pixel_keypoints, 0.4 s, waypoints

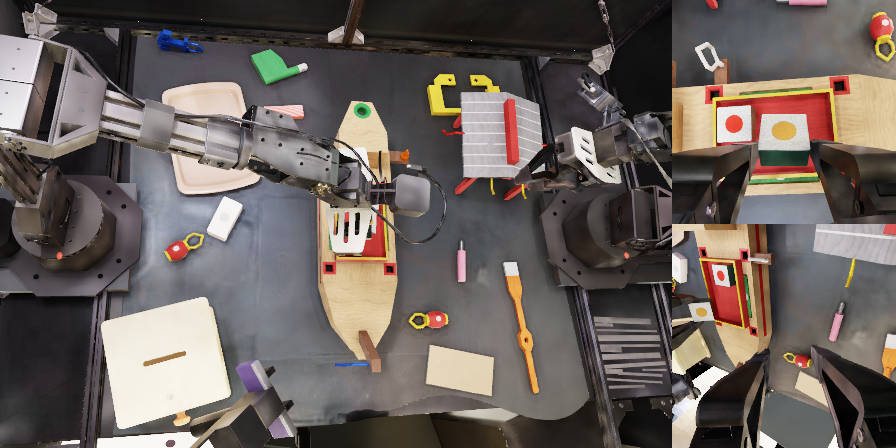R 291 -65 754, -67 21 71, 74 18 65, 32. L 38 -8 782, 28 25 93, -4 97 -25, 35. Camera 861, 18 -31 -93

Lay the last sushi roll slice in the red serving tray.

R774400500681429498700442502 L516474507537519509536501499
